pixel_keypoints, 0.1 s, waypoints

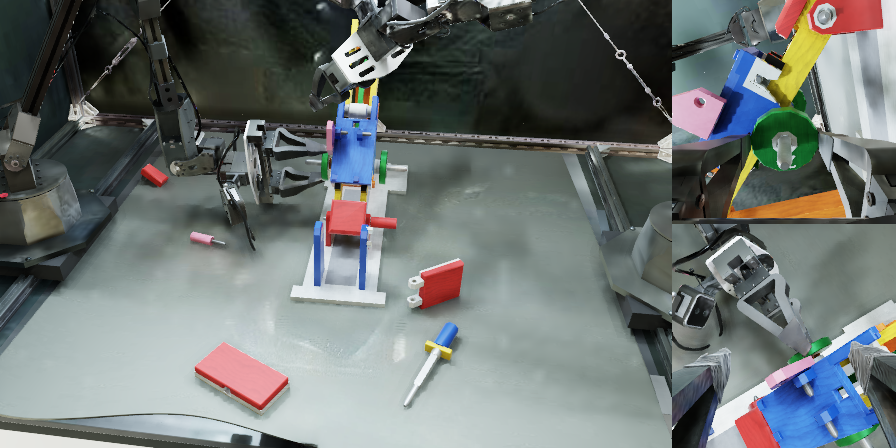R -7 -182 907, -59 32 74, 58 -46 66, 66. L -24 -94 1012, 99 7 -10, 3 64 77, 51. Camera 587, 0 -83 -56

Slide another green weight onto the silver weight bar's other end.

R550241501476324498514291502 L411404501485421485485400515
